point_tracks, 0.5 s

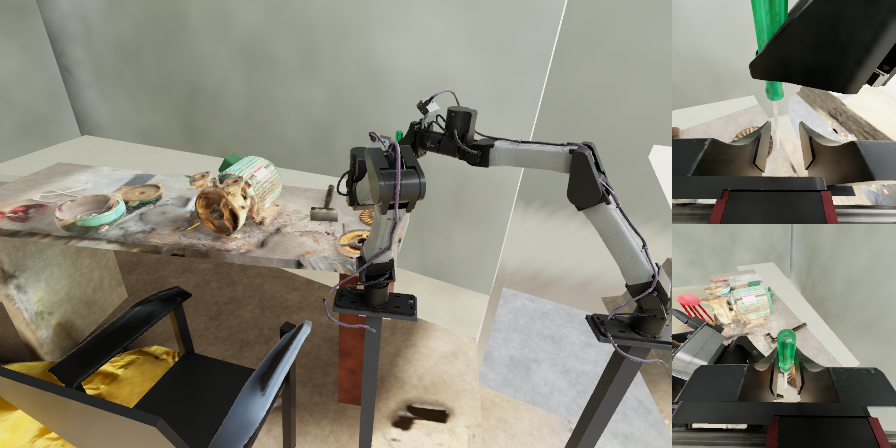R 181 -232 1131, -76 -32 56, 64 -38 67, 22. L 185 -144 1155, 70 -40 59, 71 31 -64, 45. Camera 655, 0 -87 -49
0: (434.1, 154.7, 1.064)
1: (393.4, 147.5, 1.117)
2: (401.1, 144.0, 1.145)
10: (371.3, 190.1, 1.085)
11: (405.9, 178.8, 1.135)
12: (388.6, 173.9, 1.176)

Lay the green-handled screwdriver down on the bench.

0: (434.1, 154.7, 1.064)
1: (395.5, 146.6, 1.124)
2: (399.1, 145.0, 1.138)
10: (374.4, 184.8, 1.099)
11: (401.1, 171.6, 1.166)
12: (395.6, 170.1, 1.178)
